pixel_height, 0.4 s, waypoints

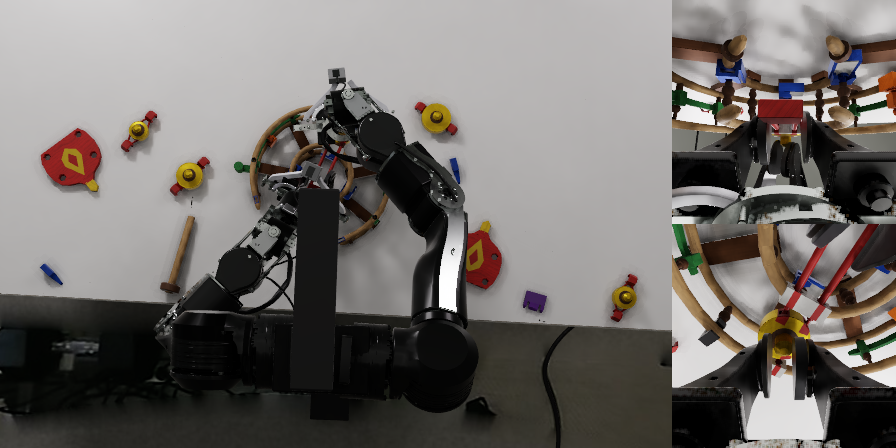R 11 1471 396, 0 99 17, -100 1 -5, 16. L -25 1493 320, 37 59 72, -90 2 45, 27. Camera 1560, 0 99 15, 100 0 0

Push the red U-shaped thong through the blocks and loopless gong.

R342130089500500500497 L325169068499499501473
